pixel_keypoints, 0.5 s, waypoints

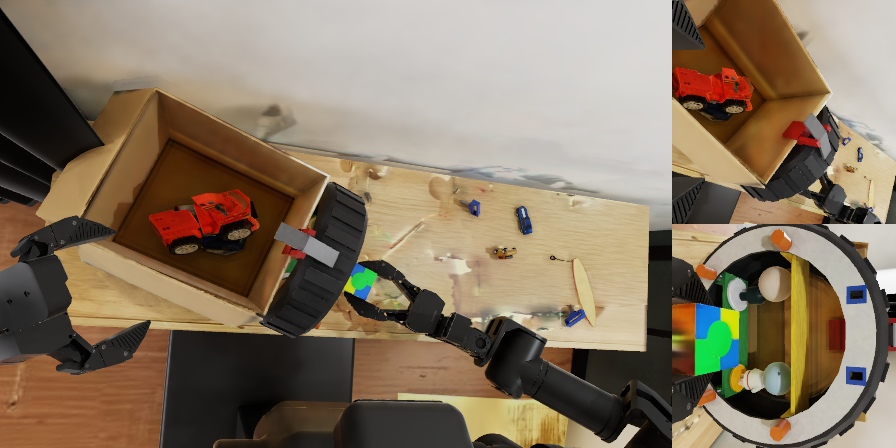R 36 109 922, -90 -42 8, 43 -88 19, 55. L -244 63 577, 36 -16 92, 35 94 3, 108. Camera 1019, 28 -7 -96

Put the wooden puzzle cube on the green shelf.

R551606481490577486498554477 L211625500319647500283506500
